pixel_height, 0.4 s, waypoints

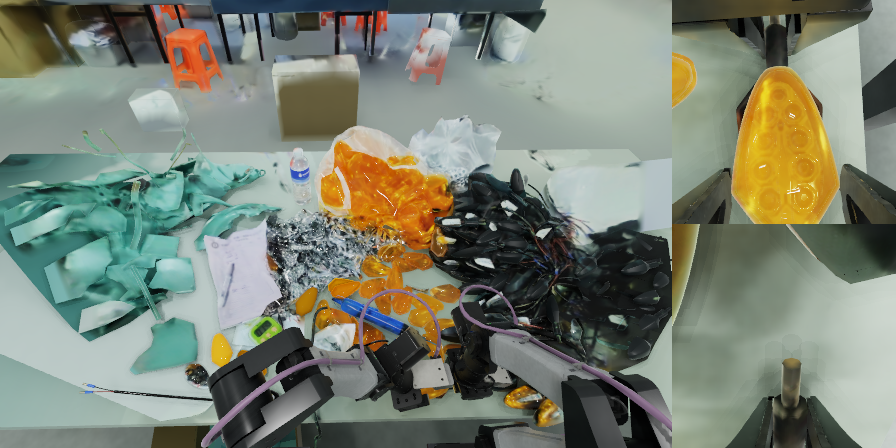R 287 808 220, -2 100 -4, 11 -4 -99, 14. L 196 785 210, 61 79 4, 8 -1 -100, 52. Camera 827, 0 74 67, 100 0 0

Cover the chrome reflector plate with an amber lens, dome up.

R457385019500500500493 L422386036501499501496
